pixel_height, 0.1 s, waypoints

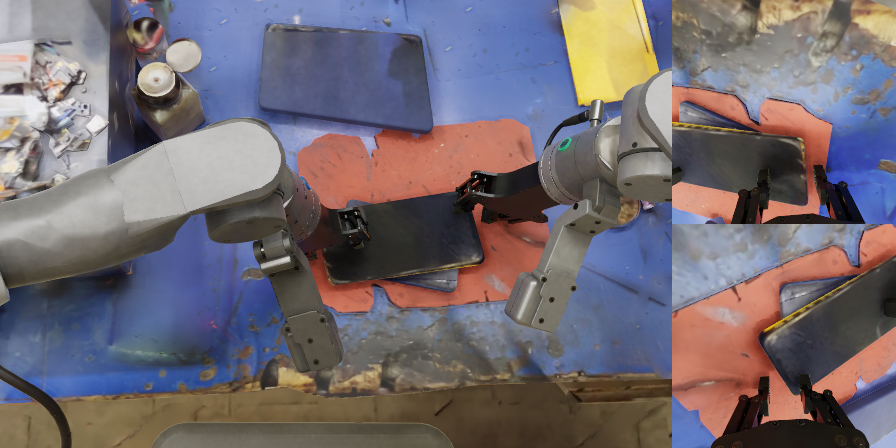R 171 852 259, -38 92 7, -91 -39 16, 28. L 23 851 220, 29 96 5, -94 29 -18, 42. Camera 875, 3 96 27, 100 -3 0

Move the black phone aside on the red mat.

R478211027500501501501 L334246029501499500499
